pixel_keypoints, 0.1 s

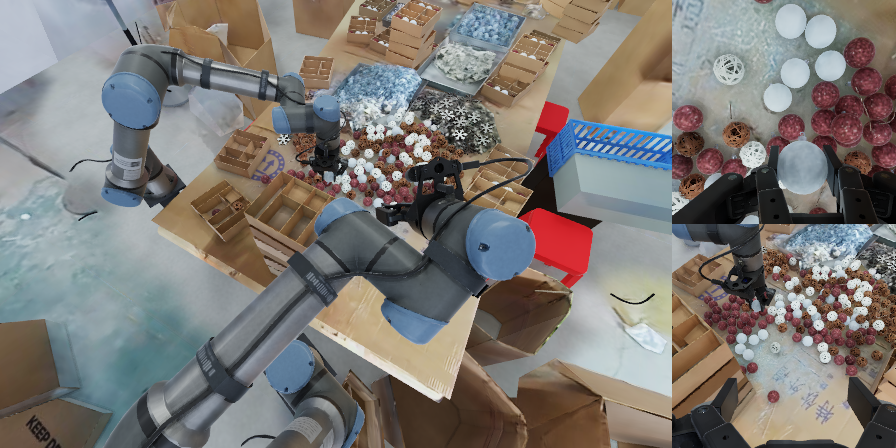R 145 -43 632, -14 -23 96, 98 -18 10, 87. L -26 -170 1090, 0 52 86, -99 -10 6, 38. Camera 987, 0 -51 -86

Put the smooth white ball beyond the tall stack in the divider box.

R592487500541476499592463500 L471386509471422506477421510
